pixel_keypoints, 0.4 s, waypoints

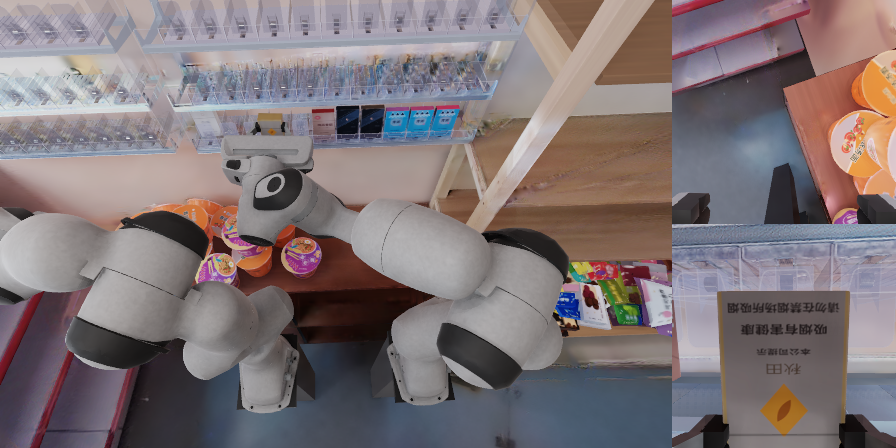R -151 -224 764, 2 -91 41, -100 -1 2, 49. L -690 114 833, 2 52 85, 31 -82 49, 78. Camera 1104, -2 -52 -85

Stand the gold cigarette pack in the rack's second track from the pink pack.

R431409518448345516423346517 L189535500
